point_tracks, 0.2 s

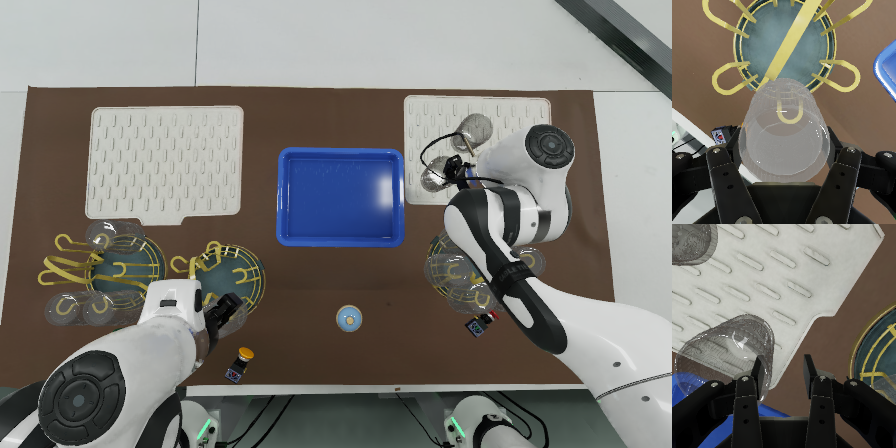R 284 -82 791, -4 7 100, 44 90 -4, 40. L -221 183 610, -3 11 99, 70 -71 10, 69. Camera 856, 2 -12 -99
0: (474.3, 181.0, 0.671)
1: (446.0, 179.9, 0.792)
2: (457.2, 201.7, 0.790)
10: (193.5, 335.6, 0.491)
11: (236.5, 303.4, 0.614)
12: (202.3, 338.0, 0.606)

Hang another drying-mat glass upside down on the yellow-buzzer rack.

0: (472.1, 177.7, 0.679)
1: (443.9, 176.3, 0.800)
2: (454.7, 198.0, 0.798)
10: (205.3, 329.8, 0.528)
11: (238.0, 308.8, 0.649)
12: (220.4, 326.4, 0.645)
